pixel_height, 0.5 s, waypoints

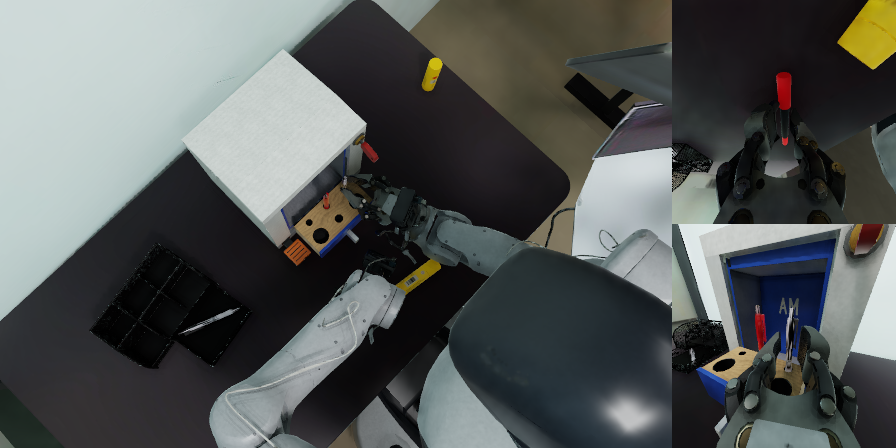R 23 1153 307, -86 -33 39, 41 -1 91, 24. L 56 1322 57, -4 100 -6, 90 1 -44, 13. Camera 1334, 0 98 19, 100 0 0

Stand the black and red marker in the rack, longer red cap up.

R375183185498504497501 L360308059514494492494
